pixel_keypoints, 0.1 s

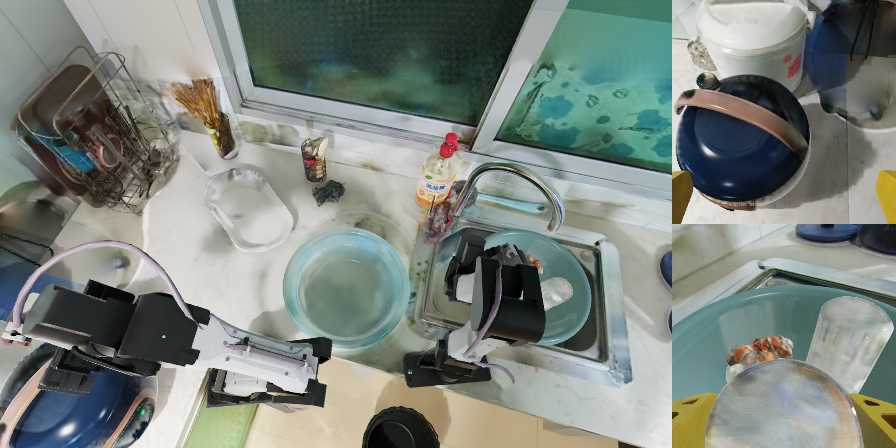R 455 117 969, 93 -3 37, 22 85 -48, 62. L -393 169 572, -79 20 58, 13 -87 48, 94. Camera 972, -1 -49 -87

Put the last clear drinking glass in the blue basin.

R641574500673556491682582509 L275664500258611502221730498
